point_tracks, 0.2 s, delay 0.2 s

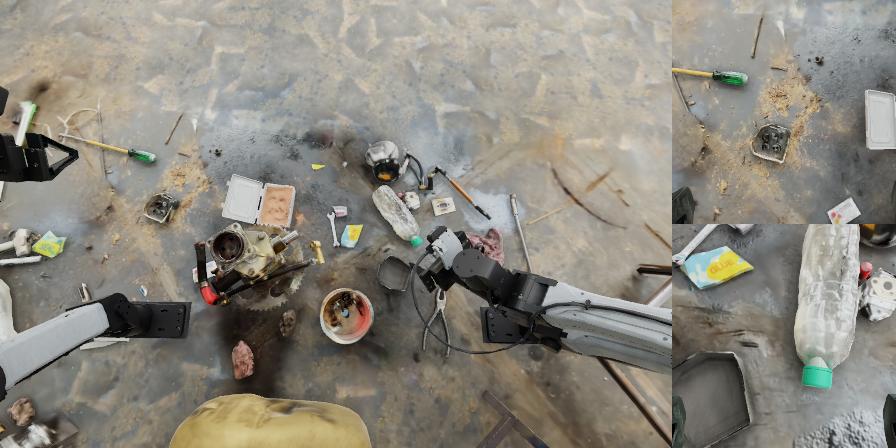R 222 68 716, -45 -30 84, 73 -67 14, 98. L -487 -118 487, 7 -29 95, 100 8 -5, 98. Camera 850, 1 -24 -97
0: (468.8, 274.5, 0.615)
1: (411.0, 269.2, 0.708)
2: (444.4, 235.9, 0.725)
10: (-58.3, 157.8, 0.373)
11: (73.9, 154.5, 0.484)
12: (6.2, 149.7, 0.490)

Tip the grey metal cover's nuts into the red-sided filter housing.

0: (468.8, 274.5, 0.615)
1: (411.1, 269.3, 0.708)
2: (444.4, 235.9, 0.725)
10: (3.0, 201.2, 0.491)
11: (99.9, 183.4, 0.584)
12: (48.9, 165.1, 0.595)
